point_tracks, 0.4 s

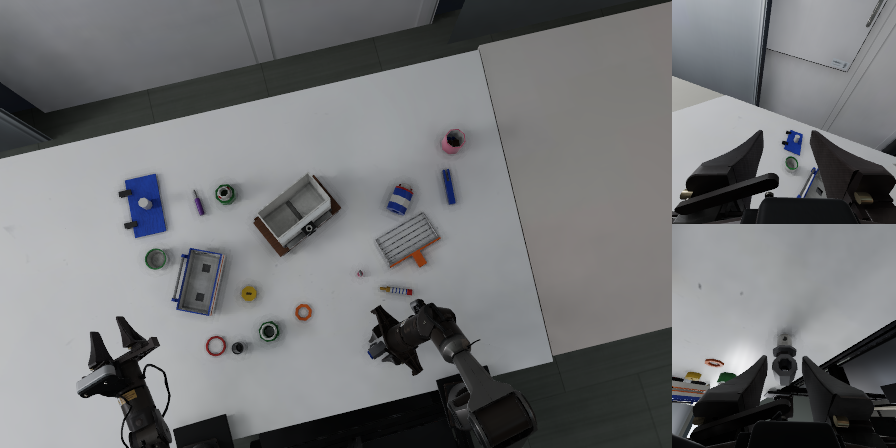R 103 278 1418, -42 40 82, 55 83 -12, 46. L -437 201 1210, -44 -85 28, 85 -50 -16, 61. Camera 1499, 0 -15 -99
0: (409.1, 334.1, 1.320)
1: (373.8, 335.2, 1.422)
2: (390.0, 360.0, 1.414)
10: (130.3, 386.4, 1.176)
11: (125.3, 318.8, 1.204)
12: (91.8, 338.6, 1.217)

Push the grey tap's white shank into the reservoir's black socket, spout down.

0: (407.7, 334.8, 1.326)
1: (372.6, 335.7, 1.429)
2: (388.7, 360.4, 1.421)
10: (130.3, 386.4, 1.176)
11: (125.0, 318.9, 1.204)
12: (92.0, 338.5, 1.217)
